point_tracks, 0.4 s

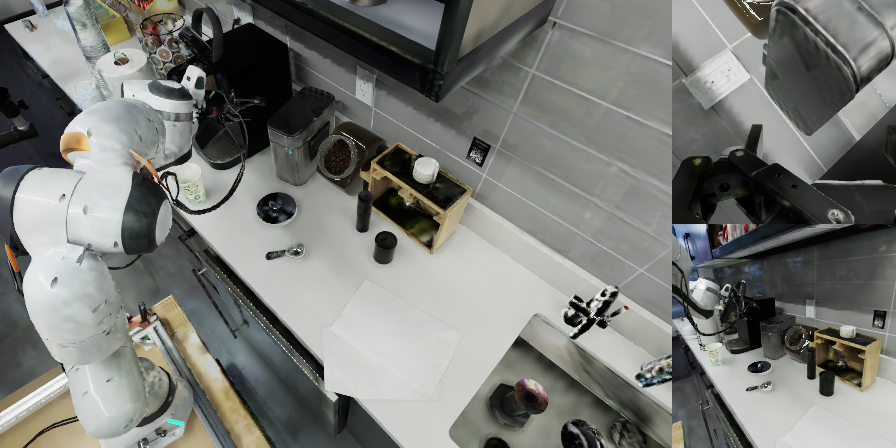R -221 -324 1075, 76 -11 64, -61 22 76, 88. Camera 956, 0 -58 -81
0: (217.1, 105.7, 0.998)
1: (266.7, 100.5, 1.034)
2: (249.4, 117.6, 1.116)

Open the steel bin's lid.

0: (228.0, 114.1, 1.044)
1: (271.8, 97.0, 1.071)
2: (261.1, 121.5, 1.156)
